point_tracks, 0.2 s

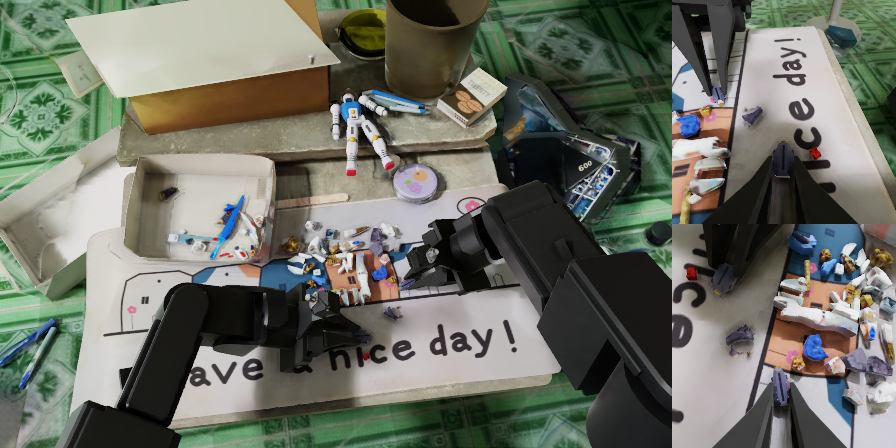R 110 79 832, -63 45 63, -33 -89 30, 12. L 20 149 795, 87 20 45, 4 88 -47, 16. Camera 787, 0 -47 -88
0: (481.7, 243.8, 0.756)
1: (418.6, 291.0, 0.827)
2: (410.1, 269.9, 0.837)
10: (268.8, 324.1, 0.741)
11: (352.0, 348.5, 0.786)
12: (350.6, 322.2, 0.803)

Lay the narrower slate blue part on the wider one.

0: (480.5, 243.5, 0.756)
1: (416.1, 288.7, 0.827)
2: (409.5, 272.5, 0.835)
10: (268.8, 324.1, 0.741)
11: (352.0, 346.8, 0.787)
12: (350.8, 323.8, 0.802)
